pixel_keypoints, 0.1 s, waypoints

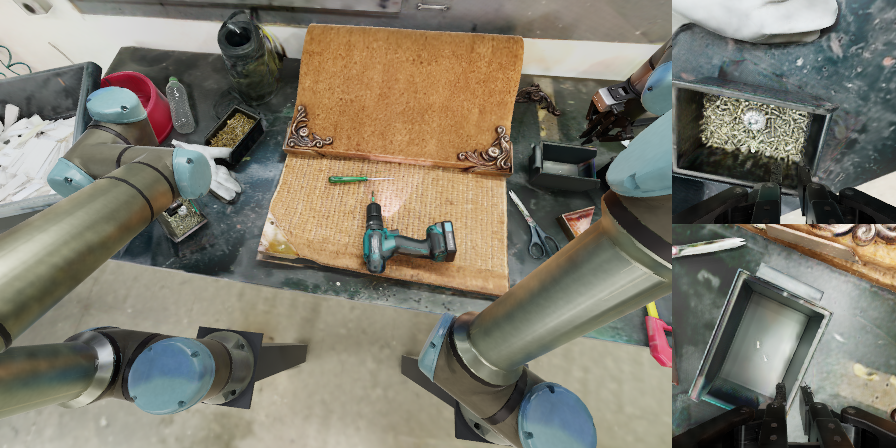R 635 -219 744, 7 34 94, -19 -92 34, 14. L -420 -37 747, -17 51 84, 75 62 -22, 16. Camera 767, -6 -37 -93

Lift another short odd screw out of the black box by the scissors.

R794325486759383489746366490 L319433500340487499330471501
